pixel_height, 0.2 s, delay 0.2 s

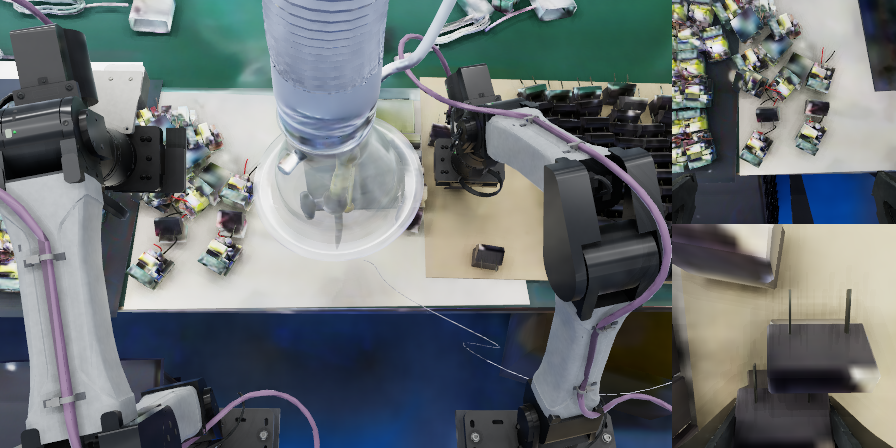R 199 883 488, 1 97 25, 100 0 -3, 40. L -227 615 355, 0 89 45, 100 0 -1, 90. Camera 909, 0 91 41, 100 0 0

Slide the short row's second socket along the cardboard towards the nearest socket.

R468177045499500500492 L137163293
